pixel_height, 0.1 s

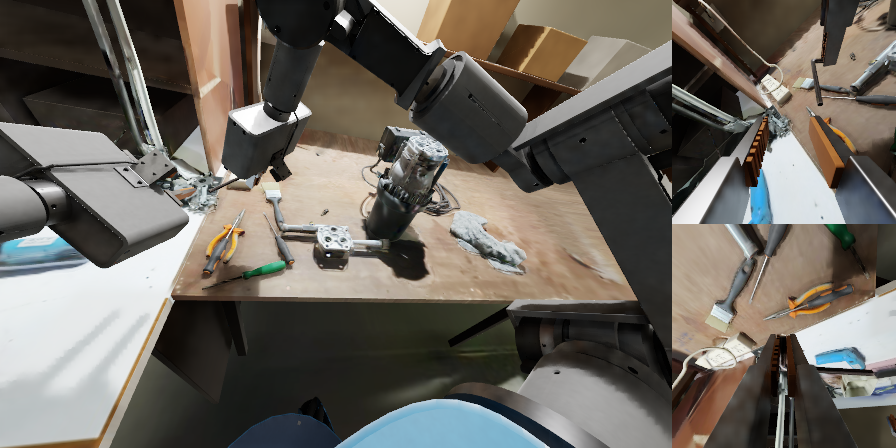R -103 260 355, -29 94 17, -45 2 -89, 5. L -193 234 279, 13 45 88, 78 51 -37, 30. Base. Head -33 48. Camera 431, 15 68 71, 98 -22 0

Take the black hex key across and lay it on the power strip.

R253180171500500500495 L203190191502508498499 B500500500 E500500
